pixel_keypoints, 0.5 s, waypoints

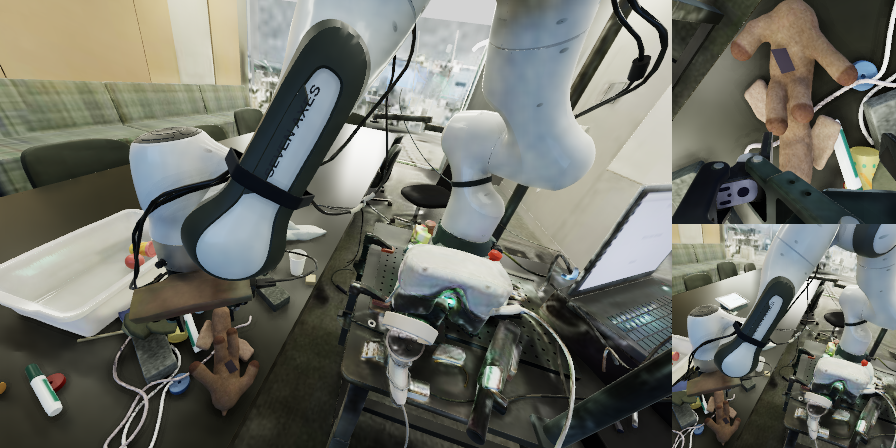R -241 184 457, -16 83 53, -92 7 -39, 76. Camera 563, 15 -84 -52

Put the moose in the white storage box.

R380609537412663528361682534
